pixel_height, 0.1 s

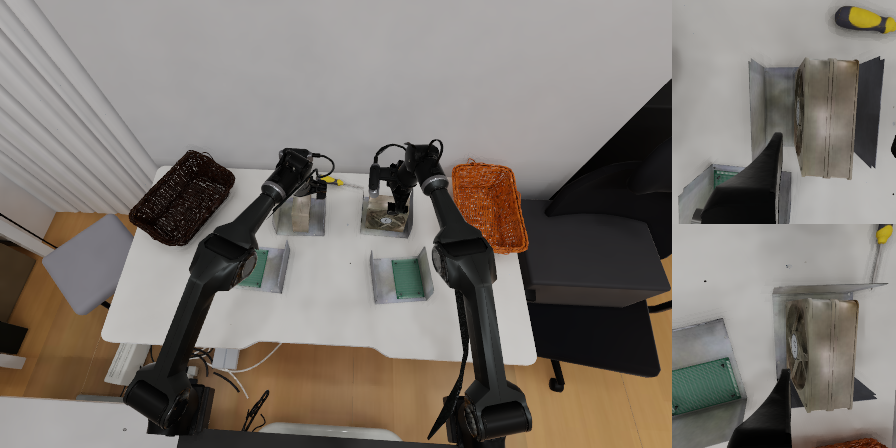R 154 861 531, -16 98 13, 10 -11 99, 89. L -104 864 543, -5 96 27, 100 7 -3, 89. Camera 1021, 0 89 46, 100 0 0

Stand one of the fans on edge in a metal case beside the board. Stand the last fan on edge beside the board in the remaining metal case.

R392197161500500500501 L301194158500500500501
